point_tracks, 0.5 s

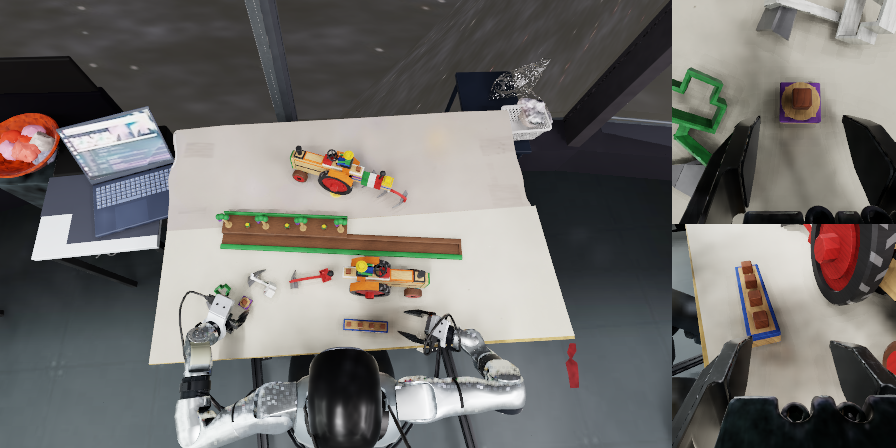R 191 272 944, -88 -16 45, 33 -88 35, 53. L -281 242 980, 32 -26 91, 89 42 -19, 53. Camera 1031, -2 -37 -93
0: (449.6, 335.1, 0.890)
1: (401.5, 335.2, 0.931)
2: (408.4, 309.3, 0.957)
10: (211.2, 330.9, 0.871)
11: (249.0, 314.1, 0.973)
12: (227.9, 302.3, 0.987)

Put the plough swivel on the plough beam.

0: (449.6, 335.1, 0.890)
1: (401.5, 335.2, 0.931)
2: (408.4, 309.1, 0.957)
10: (216.5, 327.7, 0.890)
11: (253.4, 310.9, 0.992)
12: (232.5, 299.0, 1.005)
